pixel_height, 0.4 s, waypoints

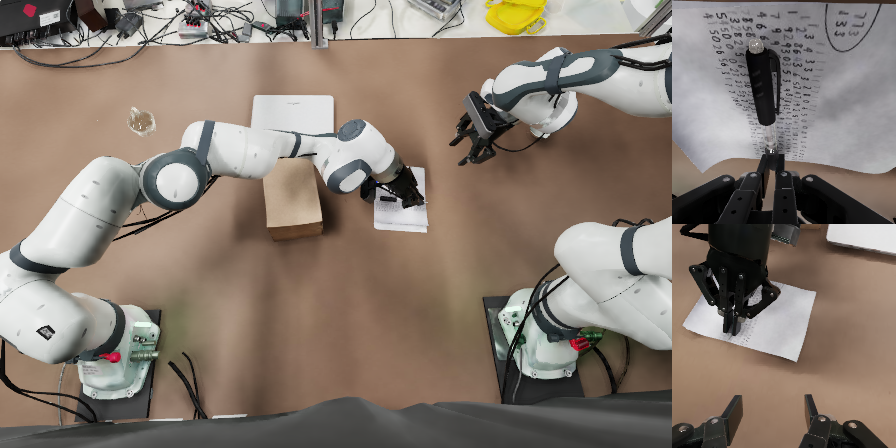R 348 934 606, -44 89 -11, -26 -1 97, 61. L 246 1016 500, 60 79 -12, 5 11 99, 11. Camera 1039, 0 92 39, 100 -1 0

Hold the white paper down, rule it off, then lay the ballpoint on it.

R458153106500500500499 L419200024500500500523
